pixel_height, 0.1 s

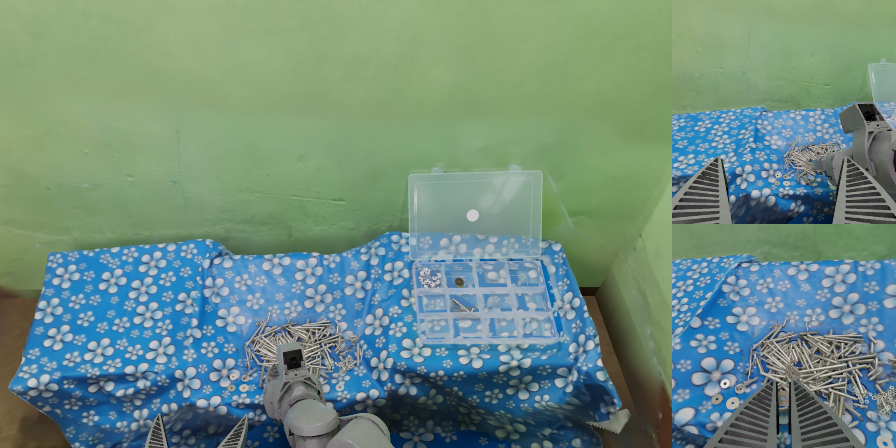R -125 1022 524, -25 69 68, 96 10 26, 11. L -217 838 341, 0 40 92, 100 2 -1, 119. Camera 1098, -1 75 66, 100 2 0

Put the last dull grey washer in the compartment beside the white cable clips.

R296361087501500499495
